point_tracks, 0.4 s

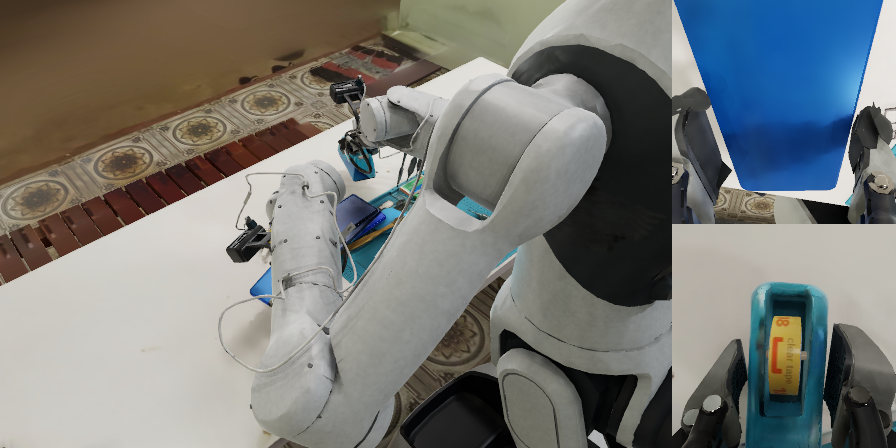R 40 -171 1227, -26 8 96, 93 -26 27, 48. L -61 130 956, -8 67 74, 54 -60 60, 73. Camera 812, 0 -72 -69
0: (371.3, 134.1, 1.111)
1: (339.8, 150.3, 1.218)
2: (368.0, 143.5, 1.236)
10: (303.4, 256.2, 0.867)
11: (315.9, 281.5, 0.984)
12: (284.9, 318.3, 0.928)

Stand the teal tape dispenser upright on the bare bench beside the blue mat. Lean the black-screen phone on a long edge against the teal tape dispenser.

0: (378.4, 128.2, 1.065)
1: (346.9, 146.2, 1.168)
2: (356.5, 142.2, 1.179)
10: (288.3, 245.8, 0.863)
11: (300.8, 272.0, 0.974)
12: (279.6, 291.6, 0.951)
